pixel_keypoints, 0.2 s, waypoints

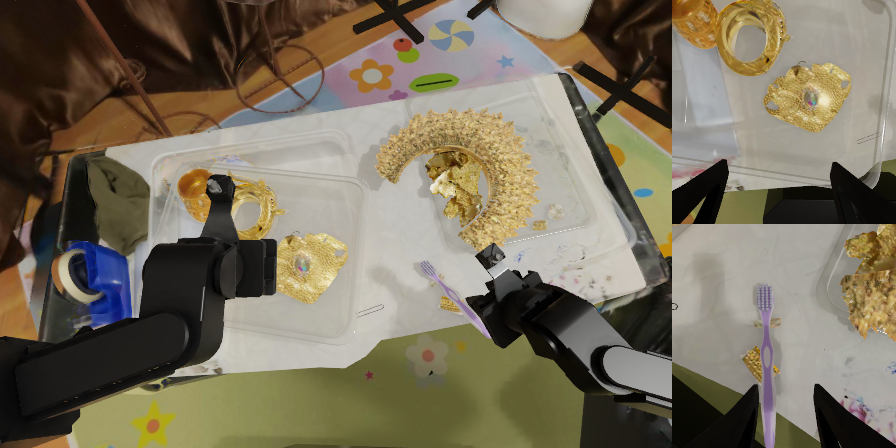R 232 113 666, -25 -6 97, 82 -54 18, 39. L -127 53 569, 8 3 100, 100 1 -8, 72. Base. Camera 735, -6 -43 -90

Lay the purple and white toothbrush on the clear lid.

R698648506629634504659599506 L374567501438559500377557500 B500500500
